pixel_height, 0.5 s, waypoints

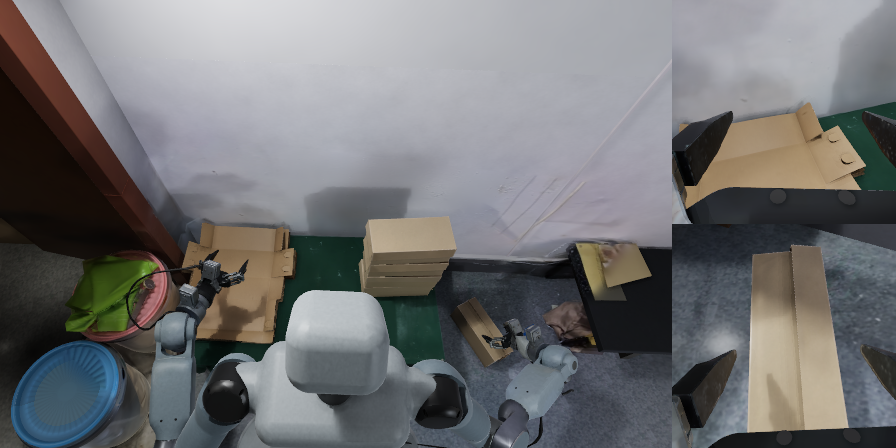R 627 1461 454, -29 77 57, 90 2 43, 100. L -298 1090 570, 31 29 91, 95 -1 -32, 101. Camera 1606, 2 85 53, 100 -2 0

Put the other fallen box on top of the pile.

R494333143504500503501
